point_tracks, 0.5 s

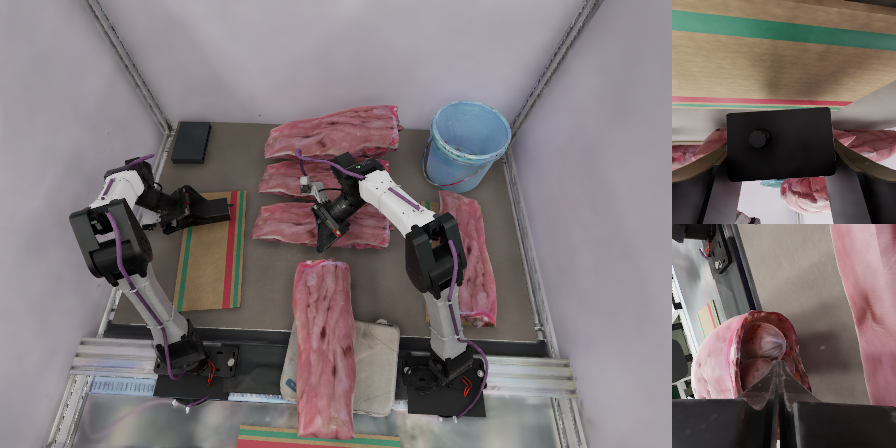R -41 57 918, -71 61 36, 31 -19 93, 0. L -379 -34 1049, 42 31 85, -27 -86 44, 59. Camera 968, 0 -47 -88
0: (354.3, 217.3, 0.875)
1: (318.2, 247.7, 0.908)
2: (321.0, 245.8, 0.927)
10: (170.3, 196.9, 0.946)
11: (202.7, 200.9, 1.066)
12: (205.7, 224.1, 1.031)

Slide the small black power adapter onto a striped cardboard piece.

10: (173.9, 203.4, 0.960)
11: (205.3, 212.6, 1.072)
12: (206.5, 223.8, 1.056)
